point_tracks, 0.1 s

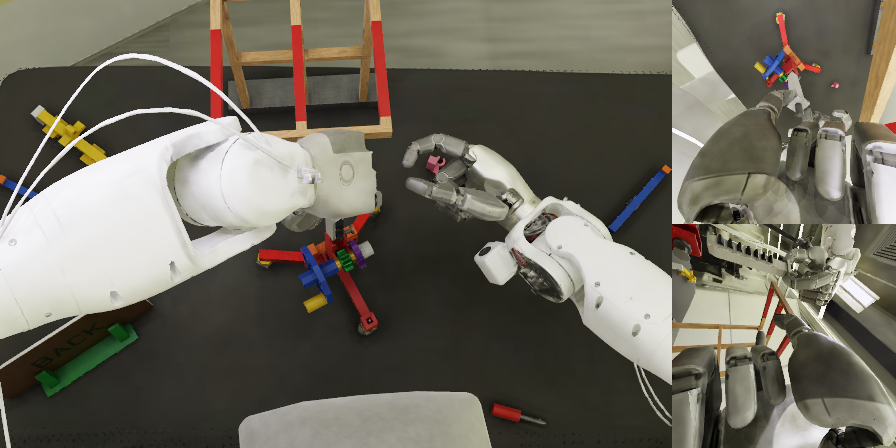R 93 -63 840, -99 -1 -15, 9 72 -69, 25, tips -49 -74 196, -45 -105 196, -28 -73 100, -8 -77 94, 10 -85 84. L -3 -22 781, -10 7 99, 88 -45 12, 22, tips -48 77 193, -47 109 192, -28 77 99, -7 79 94, 11 85 83. Camera 1015, 0 -32 -95
0: (504.0, 175.6, 0.858)
1: (408.5, 161.4, 0.856)
2: (414.7, 185.6, 0.825)
3: (-0.049, -0.074, 0.196)
4: (-0.045, -0.105, 0.196)
5: (-0.028, -0.073, 0.100)
6: (-0.008, -0.077, 0.094)
7: (0.010, -0.085, 0.084)
10: (345.1, 192.2, 0.662)
11: (349.3, 196.5, 0.783)
12: (316.8, 213.0, 0.778)
13: (-0.048, 0.077, 0.193)
14: (-0.047, 0.109, 0.192)
15: (-0.028, 0.077, 0.099)
16: (-0.007, 0.079, 0.094)
17: (0.011, 0.085, 0.083)

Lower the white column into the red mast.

0: (504.6, 175.4, 0.858)
1: (408.9, 160.2, 0.857)
2: (415.5, 186.1, 0.824)
3: (-0.048, -0.074, 0.196)
4: (-0.045, -0.104, 0.196)
5: (-0.028, -0.073, 0.099)
10: (344.6, 193.1, 0.663)
11: (340.8, 201.6, 0.784)
12: (325.3, 209.2, 0.781)
